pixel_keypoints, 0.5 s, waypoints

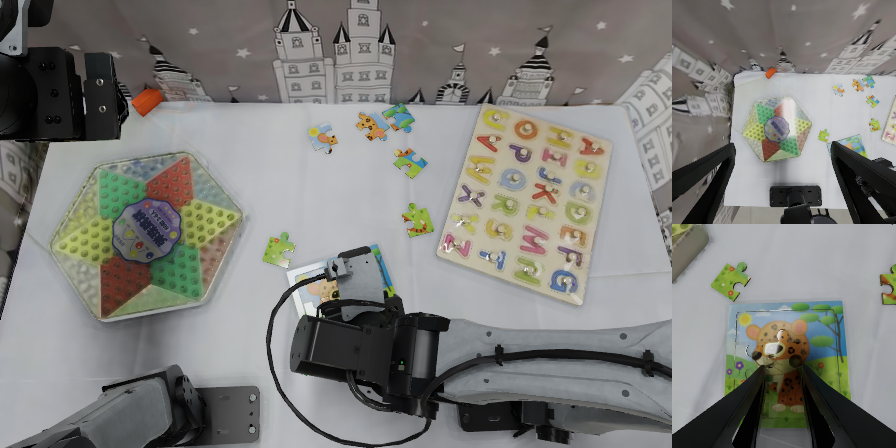R 19 117 654, -21 -15 97, 95 -26 16, 38. L -249 -106 432, -3 -13 99, 100 -4 2, 98. Camera 684, 1 -35 -94

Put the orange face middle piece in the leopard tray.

R537681515497640516533622512 L138298500
